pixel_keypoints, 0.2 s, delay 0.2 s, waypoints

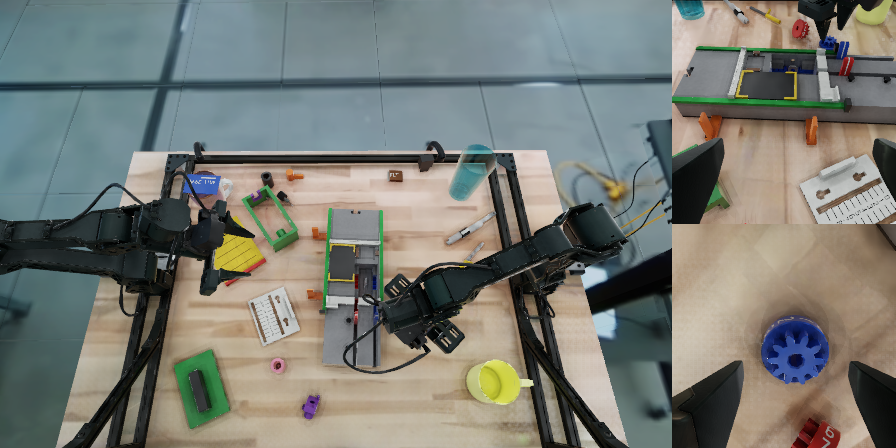R 189 215 877, 0 42 91, -67 -67 31, 56. L -184 63 788, 85 21 49, 2 91 -42, 80. Camera 937, -1 -42 -91

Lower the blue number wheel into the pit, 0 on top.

R592623511592657511570623508 L352531500410584498414512502
